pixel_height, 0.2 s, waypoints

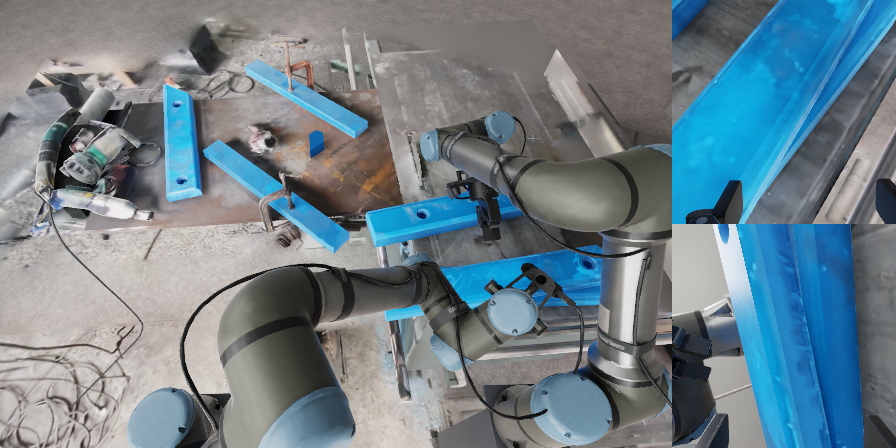R 407 892 539, 13 48 -87, 14 86 50, 88. L 415 873 348, 44 82 37, 64 0 -77, 87. Camera 995, -1 83 56, 100 1 0

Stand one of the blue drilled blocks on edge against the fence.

R490241115480492513500 L516305123
